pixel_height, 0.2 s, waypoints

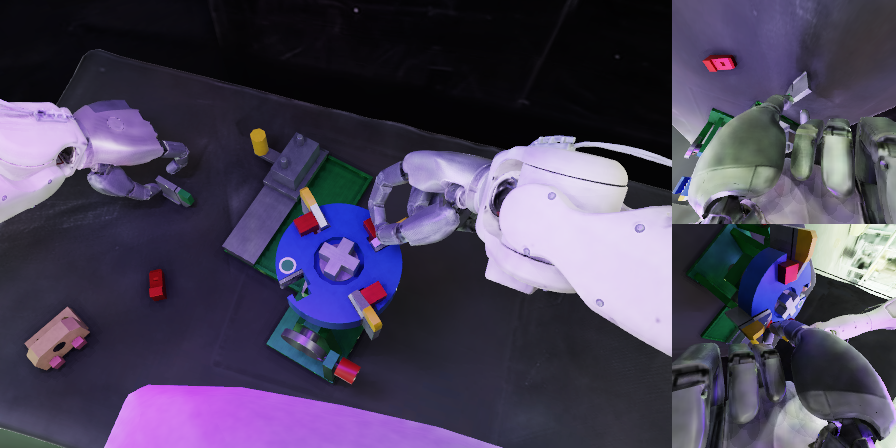R 42 570 243, -61 76 -21, -15 -38 -91, 0, tips -37 -91 190, -35 -94 191, -21 -75 99, -2 -79 92, 15 -87 82. L -249 721 382, 6 100 5, 55 -8 83, 23, tips -45 81 196, -43 112 197, -20 75 102, 0 77 96, 19 83 84. Camera 796, 0 92 40, 100 0 0

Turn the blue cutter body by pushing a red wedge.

R374228231498499499500t500500500i500500500l500500500 L162178074500500500502t500501500i500500500m500500500r500500500
